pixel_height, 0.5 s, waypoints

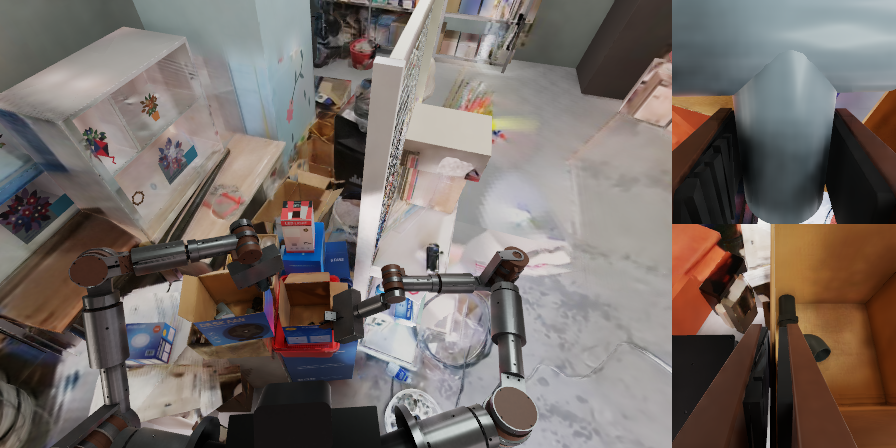R -38 1026 400, -71 71 0, -3 -3 100, 3. L -228 915 488, 1 100 1, 87 -1 49, 31. Camera 1453, 0 78 62, 100 0 0

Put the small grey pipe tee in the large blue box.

R324325430501499500497 L218282538500460500469
